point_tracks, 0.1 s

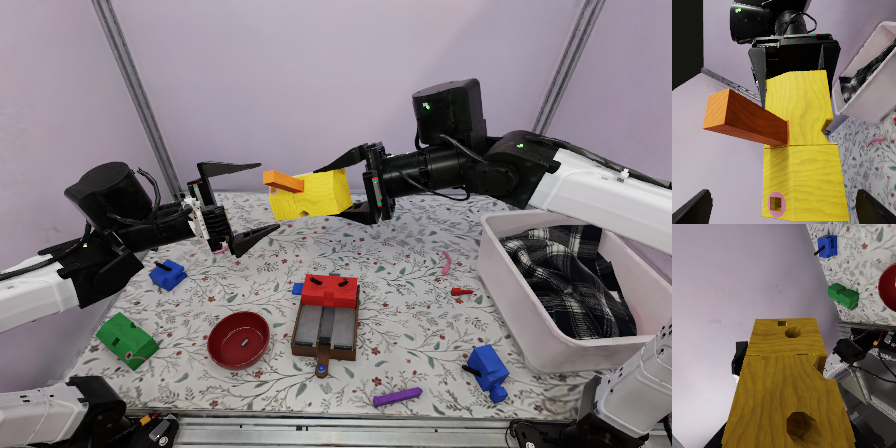R -12 -48 468, -94 16 31, 24 94 24, 60. L -111 -39 479, 95 -28 15, 23 94 27, 94. Camera 649, -1 -77 -64
0: (410.2, 174.2, 0.431)
1: (321.0, 164.2, 0.458)
2: (334.2, 216.8, 0.477)
10: (180.8, 219.9, 0.460)
11: (273.1, 233.1, 0.494)
12: (251.0, 160.4, 0.463)

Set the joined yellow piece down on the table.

0: (412.2, 171.3, 0.428)
1: (326.0, 173.4, 0.461)
2: (332.0, 199.4, 0.471)
10: (182.6, 221.7, 0.466)
11: (273.8, 234.9, 0.501)
12: (252.2, 163.0, 0.473)
